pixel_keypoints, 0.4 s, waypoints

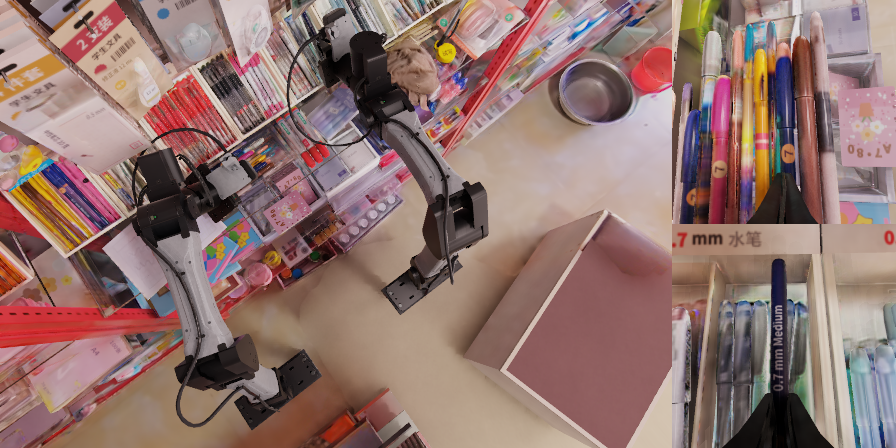R -31 -383 837, -56 -70 45, 81 -57 12, 8. L -208 -87 821, 36 -36 86, 59 81 9, 0. Camera 802, 0 -22 -98

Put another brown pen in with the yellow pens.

R518275500477238499494222501 L362464502406448502396426500
